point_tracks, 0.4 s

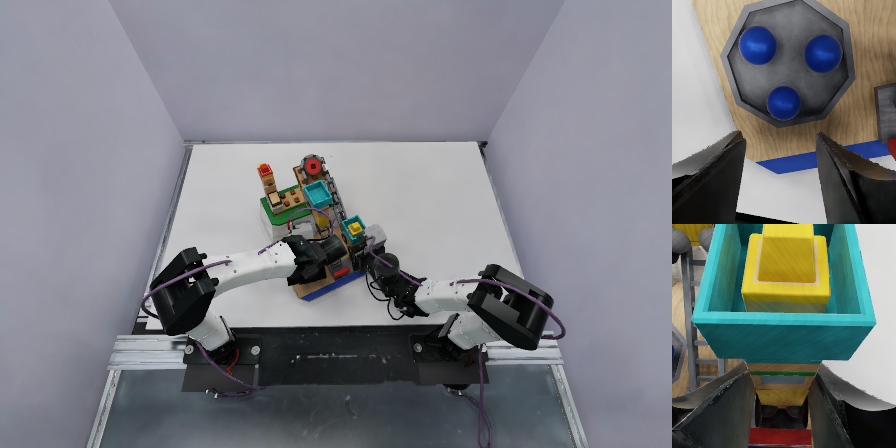R 61 63 960, -45 -64 62, 89 -39 24, 31. L -88 143 950, -16 6 99, 97 -19 16, 52. Camera 950, 1 -51 -86
0: (379.3, 277.1, 0.885)
1: (349.4, 249.8, 0.954)
2: (365.0, 242.5, 0.966)
10: (308.0, 278.9, 0.832)
11: (317.2, 271.8, 0.956)
12: (292.4, 277.3, 0.944)

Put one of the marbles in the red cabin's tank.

0: (379.4, 277.2, 0.885)
1: (351.6, 248.9, 0.956)
2: (362.9, 243.6, 0.964)
10: (308.6, 278.5, 0.851)
11: (317.9, 271.1, 0.974)
12: (294.1, 276.4, 0.964)
